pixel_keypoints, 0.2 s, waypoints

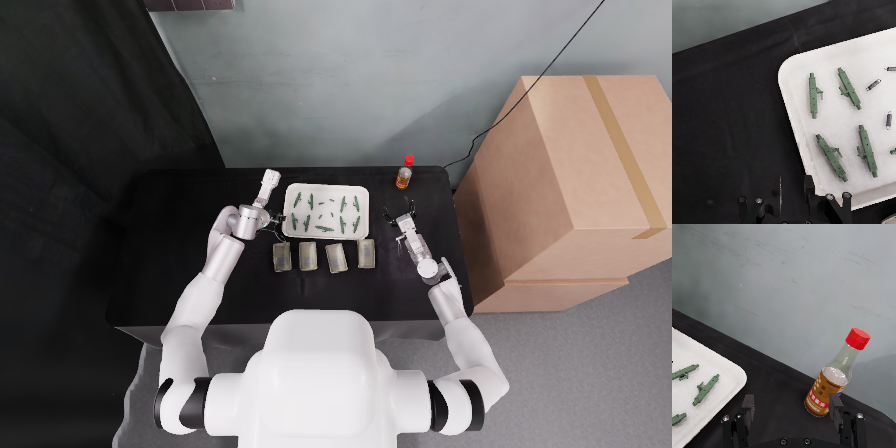R 202 -62 1225, -30 -81 51, 89 -43 -17, 71. L -210 -32 1241, 12 -11 99, 96 27 -8, 22. Camera 1184, 1 -45 -90

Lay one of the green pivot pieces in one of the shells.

L430481502445489502433484502
